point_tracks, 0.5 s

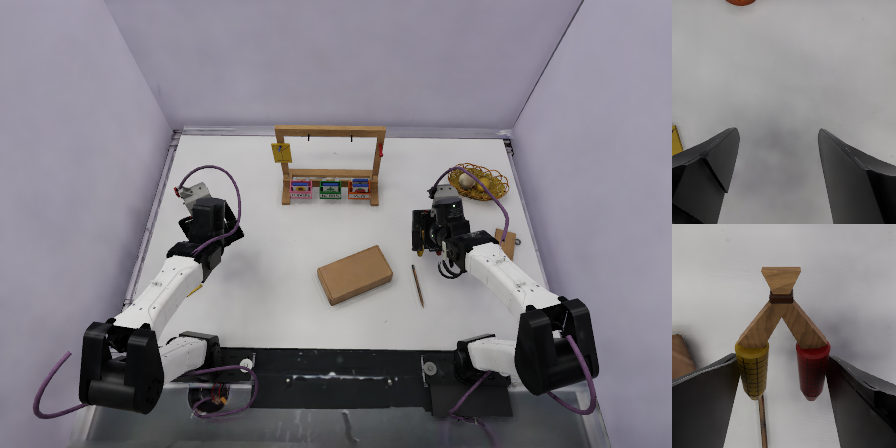R 245 35 988, -4 -19 98, 100 -4 3, 67. L -301 21 975, -26 -31 91, 90 -42 11, 68. Camera 974, 1 -50 -87
0: (444.1, 249.3, 0.870)
1: (413.1, 238.1, 0.987)
2: (446.0, 236.6, 0.989)
10: (218.4, 249.5, 0.866)
11: (235.4, 224.9, 0.980)
12: (203.5, 239.2, 0.970)

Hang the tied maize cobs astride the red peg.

0: (425.8, 236.3, 0.869)
1: (402.0, 209.2, 0.969)
2: (430.9, 209.5, 0.970)
10: (196.5, 264.5, 0.861)
11: (216.9, 251.3, 0.987)
12: (185.4, 269.4, 0.967)
